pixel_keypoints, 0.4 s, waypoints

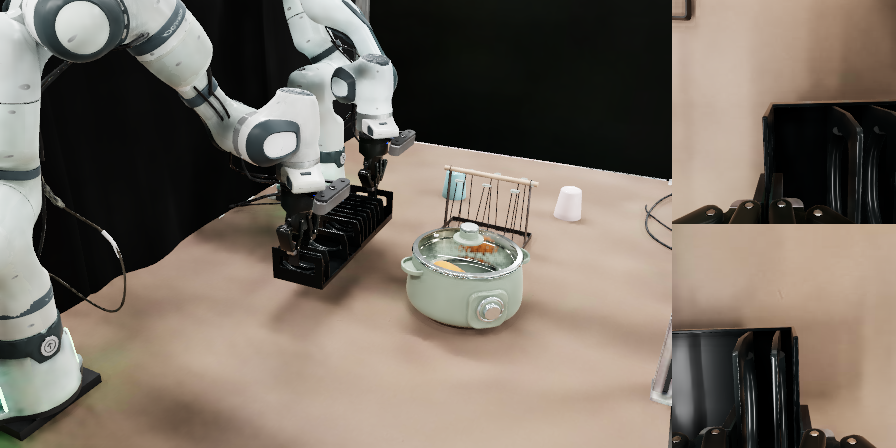R -77 67 1345, -1 91 42, -47 37 -80, 41. L 96 -77 1648, 0 91 42, -46 37 -81, 4. Camera 761, 0 -91 -42

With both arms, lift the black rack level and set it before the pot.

R464499513467570501463577525 L537414511535480512538477509
